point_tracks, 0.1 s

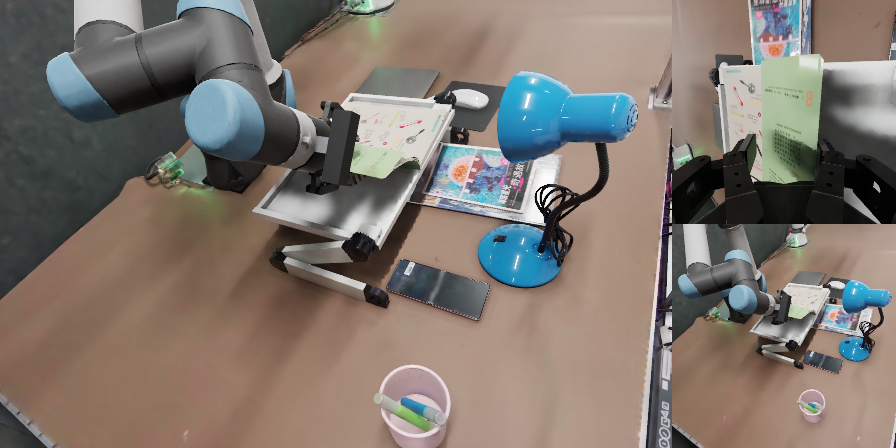R 18 -113 661, 48 -2 88, -18 98 12, 49. Camera 634, -19 -67 -72
0: (307.8, 144.4, 0.555)
1: (351.1, 134.5, 0.656)
2: (343.3, 176.1, 0.665)

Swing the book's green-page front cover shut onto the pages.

0: (311.8, 116.7, 0.551)
1: (353.8, 120.7, 0.656)
2: (345.1, 157.9, 0.658)
